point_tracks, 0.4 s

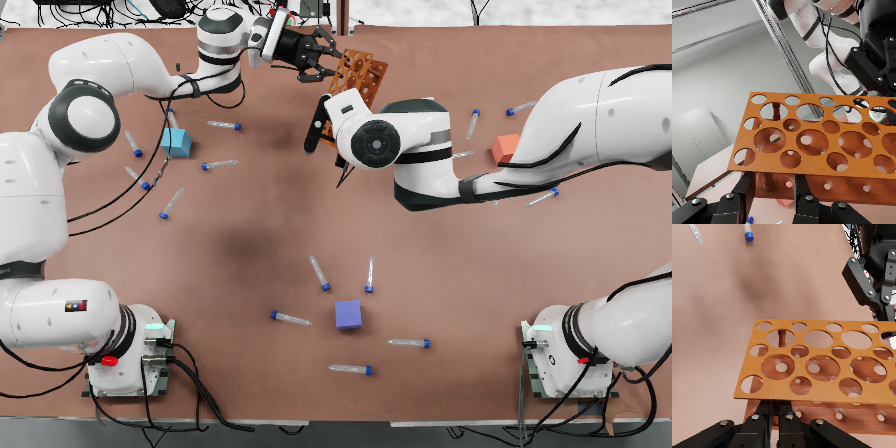R 23 -197 919, -11 -25 96, 35 -92 -20, 8. L 12 -374 955, 90 41 -17, -38 91 19, 36. Camera 1045, -1 -35 -94
0: (353.8, 140.4, 0.804)
1: (343.7, 143.6, 0.922)
2: (348.0, 131.7, 0.917)
10: (296.7, 49.4, 0.975)
11: (336.8, 77.8, 0.961)
12: (345.7, 54.8, 0.950)

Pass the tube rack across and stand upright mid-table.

0: (354.1, 141.1, 0.805)
1: (344.6, 142.6, 0.923)
2: (347.8, 134.2, 0.919)
10: (298.6, 50.9, 0.978)
11: (341.9, 71.1, 0.960)
12: (344.9, 62.8, 0.956)
